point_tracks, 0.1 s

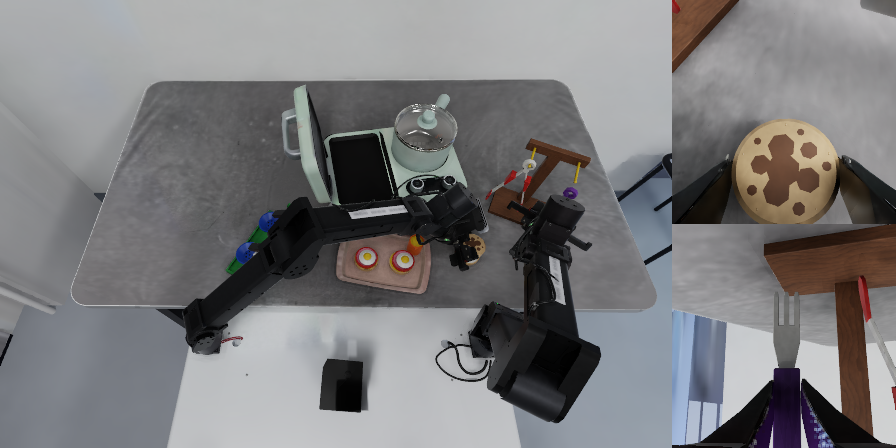R 490 -24 849, 55 -30 78, -76 -56 32, 15. L 319 49 886, 70 31 64, 6 87 -49, 60. Camera 860, -1 -49 -87
0: (545.9, 230.3, 0.755)
1: (559.2, 218.0, 0.843)
2: (544.5, 209.3, 0.854)
10: (444.1, 229.3, 0.809)
11: (474.4, 260.0, 0.866)
12: (466.5, 229.9, 0.905)

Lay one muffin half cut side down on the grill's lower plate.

0: (546.9, 229.0, 0.753)
1: (557.9, 213.5, 0.842)
2: (549.5, 208.6, 0.848)
10: (444.1, 229.3, 0.809)
11: (474.2, 259.4, 0.867)
12: (466.7, 230.5, 0.905)
